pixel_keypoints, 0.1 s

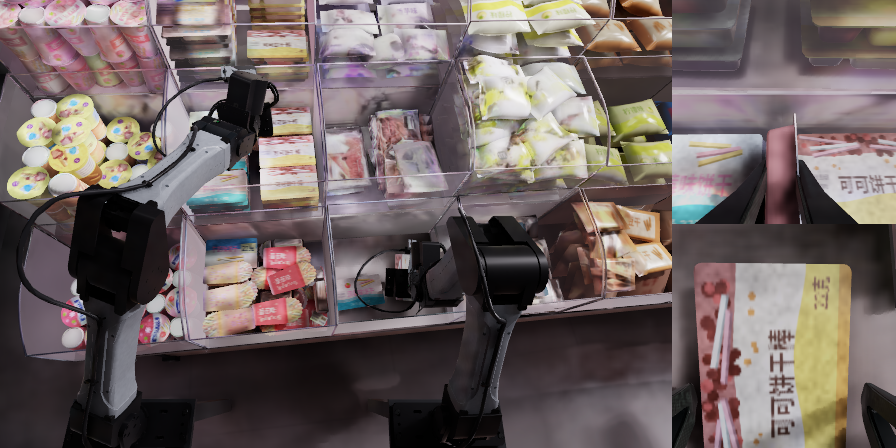R 190 146 985, 0 6 100, 100 5 0, 98. L -187 -242 837, -11 -47 88, 99 -9 8, 17. Camera 971, 7 -39 -92

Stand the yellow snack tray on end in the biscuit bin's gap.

R584593500552584500596587500 L412362533420343529409344530
